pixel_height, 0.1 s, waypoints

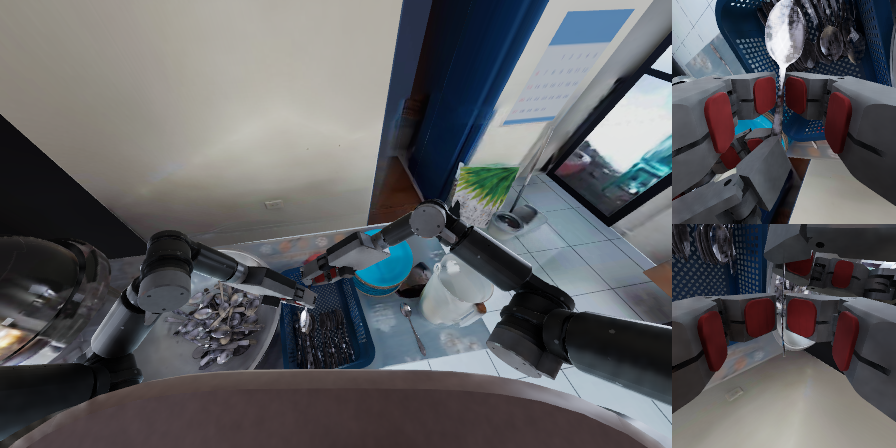R -89 658 312, -72 69 -6, -66 -72 -23, 0. L -85 687 257, 48 87 9, -85 43 31, 10. Base. Head 0 50. Camera 933, 0 77 63, 100 0 0

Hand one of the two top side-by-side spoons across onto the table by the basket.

R308281274501501500504 L308303246499499501501 B500500500
